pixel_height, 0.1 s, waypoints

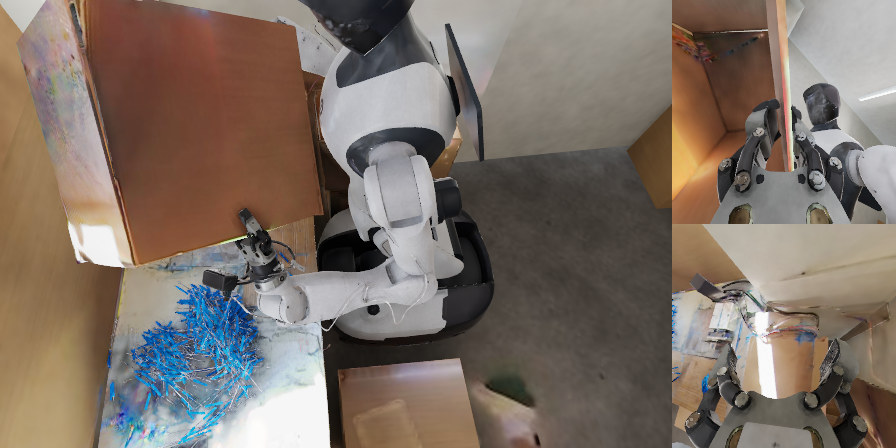R -374 967 1056, -79 53 -31, -17 29 94, 120. L -190 711 414, -27 -84 46, 78 -47 -40, 10. Camera 1556, 0 88 48, 100 0 0

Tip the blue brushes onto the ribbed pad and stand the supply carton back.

R223086588501499500500 L266263855500473503490
